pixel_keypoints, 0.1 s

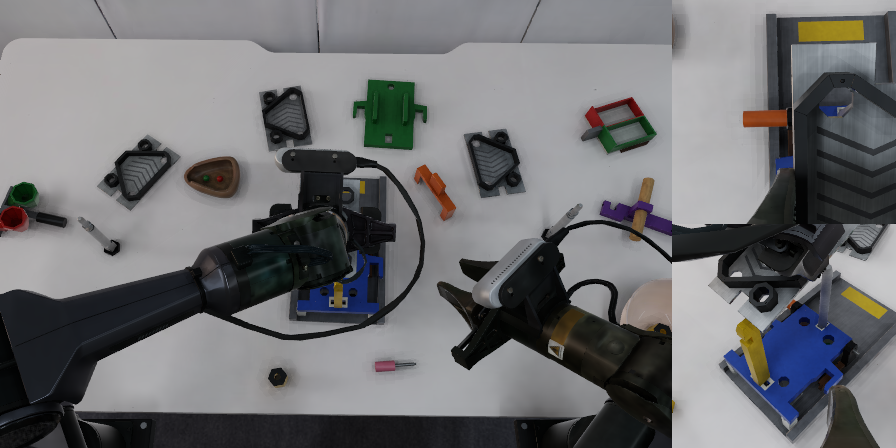R 143 65 629, -59 -30 75, 72 -61 32, 33. L -11 -1 703, 4 -10 99, 100 4 -3, 79. Camera 858, 0 -38 -92

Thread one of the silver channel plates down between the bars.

R713650503609604505635564503 L496520492522501495476499492
